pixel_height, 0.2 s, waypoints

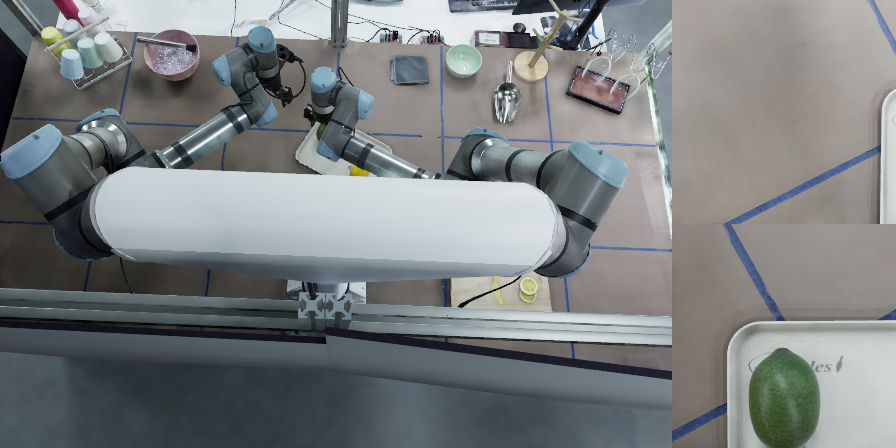R -22 1536 826, 0 100 0, 86 0 -51, 88. L -195 1465 907, 0 100 0, 86 0 -50, 87. Camera 1628, 1 95 30, 100 -1 0

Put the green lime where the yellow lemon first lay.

R324130075500498500499 L274099163500500500501
